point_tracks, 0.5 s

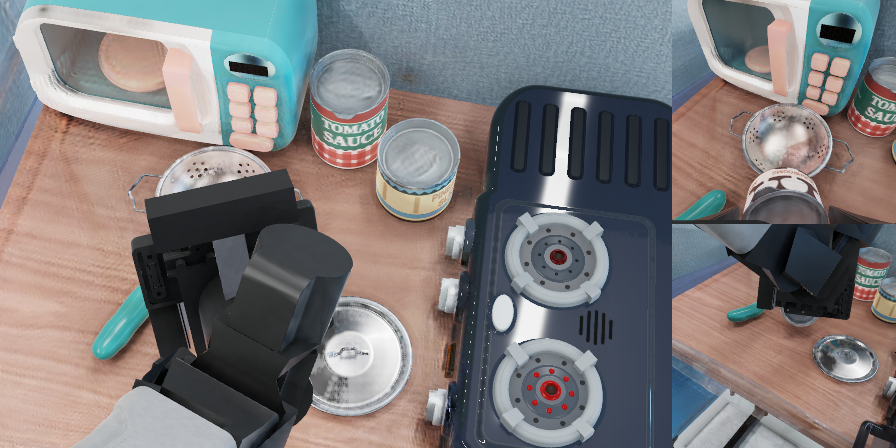R -79 47 828, -22 -49 84, 97 -22 13, 74. Camera 793, 0 -48 -88
0: (258.8, 381.7, 0.727)
1: (172.8, 299.4, 0.822)
2: (293.1, 271.4, 0.834)

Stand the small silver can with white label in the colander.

0: (259.5, 381.0, 0.726)
1: (198.4, 293.5, 0.824)
2: (268.5, 277.3, 0.831)
